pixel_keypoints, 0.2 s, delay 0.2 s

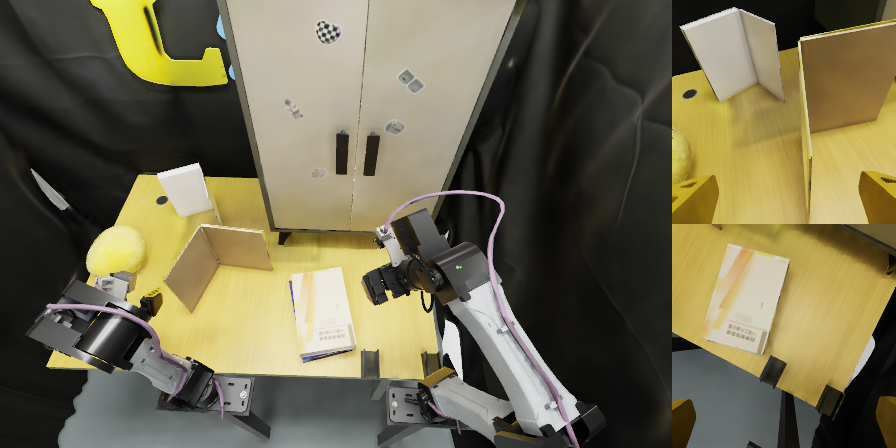R 118 107 742, -21 18 96, 89 -36 26, 94. L -483 157 907, 24 -52 82, 95 28 -10, 74. Camera 1123, 2 -57 -82

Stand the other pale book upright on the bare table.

R582574500532596499581560501 L261631428323587429281566439
